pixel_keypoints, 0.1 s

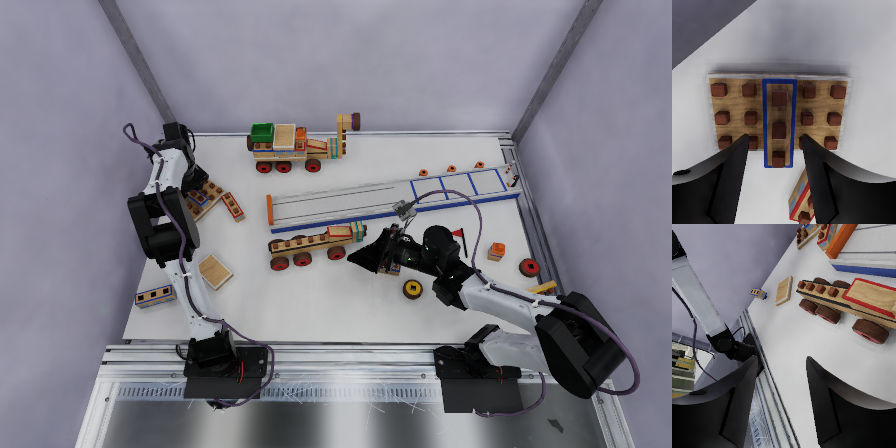R 50 70 866, -90 -27 34, 38 -13 91, 45. L -430 -97 1105, -38 20 90, 58 -71 40, 50. Camera 960, -2 -51 -86

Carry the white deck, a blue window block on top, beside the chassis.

R570569500515549496526539504 L359436513365443510350463514
